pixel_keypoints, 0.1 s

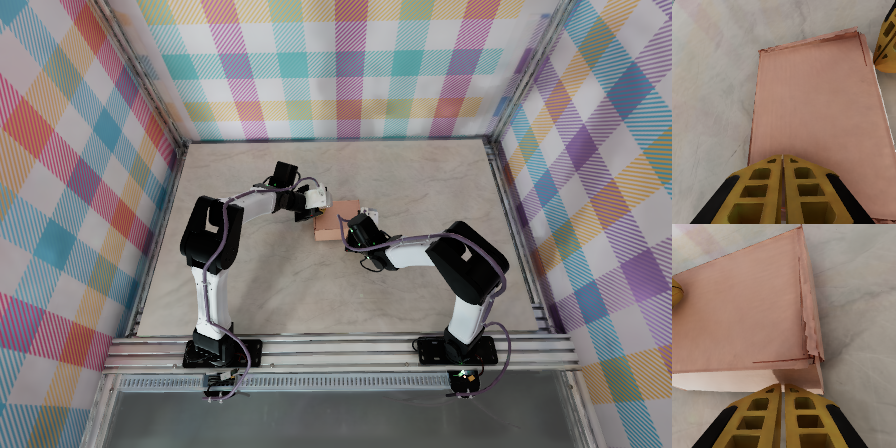R 57 38 1060, -27 -18 95, 95 11 29, 0. L -44 -50 1081, 68 14 72, 8 96 -26, 0. Camera 963, -1 -50 -86

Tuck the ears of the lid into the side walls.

R532532505515516504521517504 L457466500486481500486472500
